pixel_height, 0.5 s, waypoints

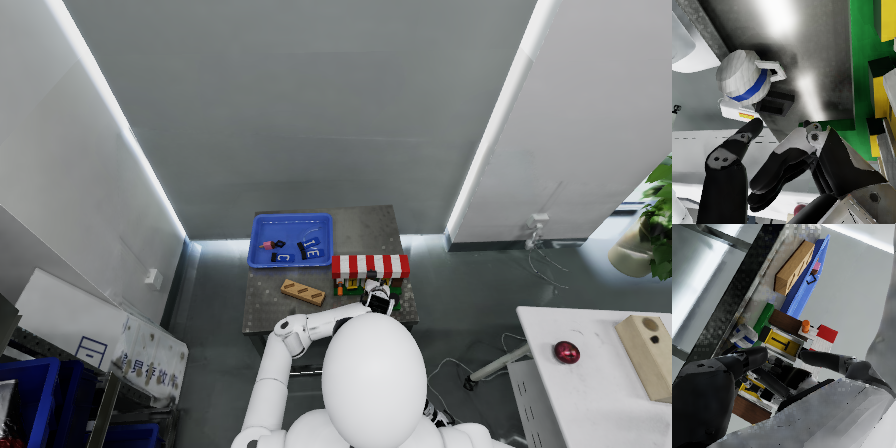R 103 1002 313, -53 32 79, -45 -89 5, 26, tips -4 112 211, -5 156 204, -15 117 145, -33 120 143, -51 125 142. L 139 1086 502, 35 89 -28, 31 17 93, 38, tips 86 96 177, 88 164 183, 74 120 126, 90 121 117, 107 125 111. Camera 1117, 0 78 63, 100 0 0

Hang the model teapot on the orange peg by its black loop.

R373357114500500500506t500500500i500500500 L376311029496525489508t500500500i500500500l500500500
